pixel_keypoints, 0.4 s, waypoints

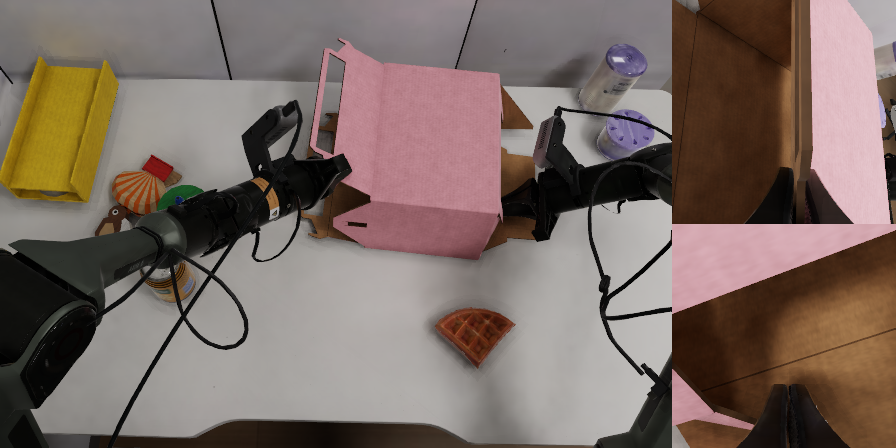R 263 -27 929, -76 20 62, 32 -72 62, 0. L 6 -77 807, 68 -34 65, 60 -25 -76, 2. Camera 863, 1 -40 -91

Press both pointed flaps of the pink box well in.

R757461488678494488680480489 L439457501508414503500421499
